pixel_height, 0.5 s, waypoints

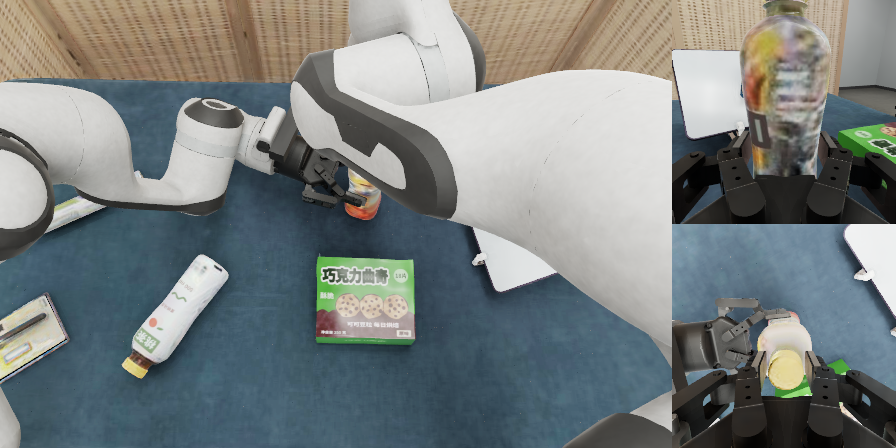R 59 646 397, 0 100 1, 90 0 -43, 36. L 54 768 395, 93 8 -35, -35 0 -94, 58. Camera 863, 1 92 38, 100 -1 0

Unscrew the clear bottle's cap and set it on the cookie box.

R373145218499485500464 L365183096500500500460
